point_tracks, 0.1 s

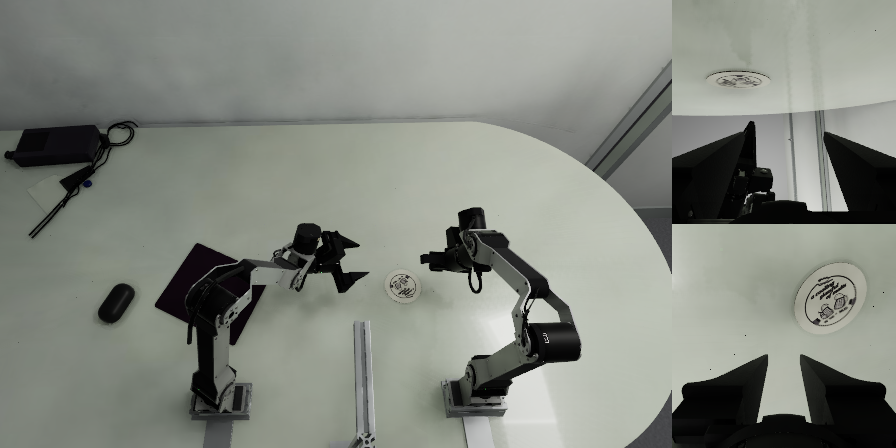R 266 112 1031, -24 27 93, -97 -8 -23, 31. L 63 93 1024, 85 0 53, -29 -84 46, 78. Camera 1004, 2 -54 -84
0: (461.9, 257.7, 0.920)
1: (446.0, 267.0, 1.037)
2: (428.3, 266.1, 1.025)
10: (320.4, 261.7, 0.960)
11: (354.5, 243.2, 1.046)
12: (366.3, 276.5, 1.001)

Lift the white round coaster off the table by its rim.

0: (458.5, 254.8, 0.940)
1: (443.1, 269.1, 1.053)
2: (426.1, 267.7, 1.042)
10: (330.8, 261.7, 0.982)
11: (365.8, 248.0, 1.066)
12: (374.1, 281.0, 1.019)
